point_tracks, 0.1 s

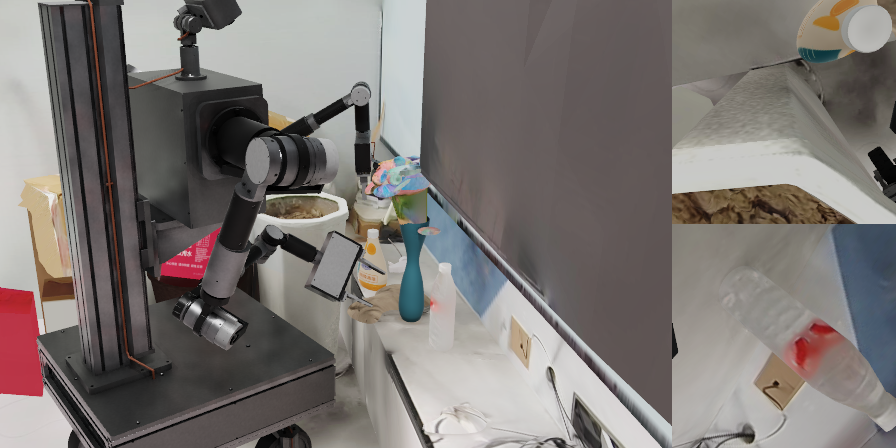R 95 159 1904, 84 46 28, 38 -88 28, 82. L 84 -98 2221, 5 93 36, -6 36 -93, 82. Camera 952, 0 -94 -34
0: (333.5, 266.2, 1.871)
1: (366.3, 306.0, 1.890)
2: (381.4, 269.3, 1.919)
10: (363.5, 150.7, 2.178)
11: (364.4, 196.1, 2.173)
12: (365.3, 185.0, 2.268)

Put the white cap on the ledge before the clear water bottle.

10: (375.2, 164.2, 2.149)
11: (370.1, 210.0, 2.145)
12: (379.9, 199.1, 2.235)
